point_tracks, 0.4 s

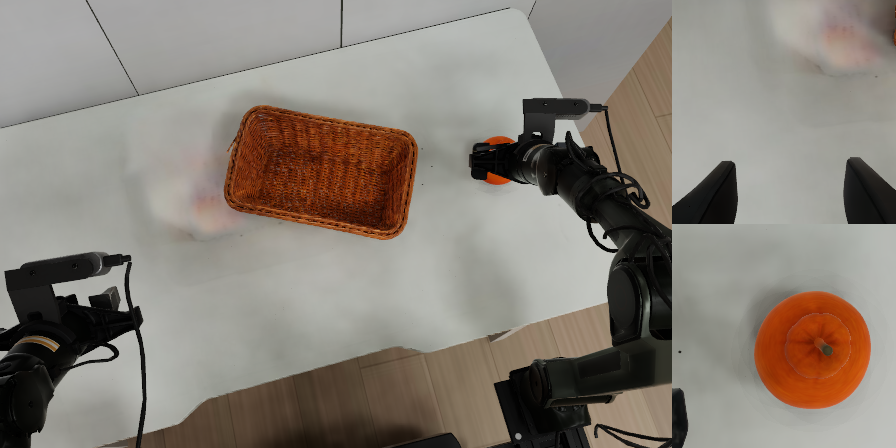R 278 -108 982, -5 -19 98, 100 1 5, 99. L -300 94 752, 0 -31 95, 99 -16 -5, 46. Camera 1013, 0 -33 -95
0: (537.2, 163.9, 0.864)
1: (472.8, 156.4, 0.979)
2: (546.2, 157.4, 0.985)
10: (48.1, 350.4, 0.638)
11: (117.6, 296.6, 0.750)
12: (65.9, 304.8, 0.754)

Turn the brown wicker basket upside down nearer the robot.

0: (535.1, 157.8, 0.842)
1: (467.1, 153.3, 0.955)
2: (541.3, 157.1, 0.966)
10: (59.2, 289.7, 0.660)
11: (130.7, 250.9, 0.772)
12: (82.1, 256.9, 0.778)
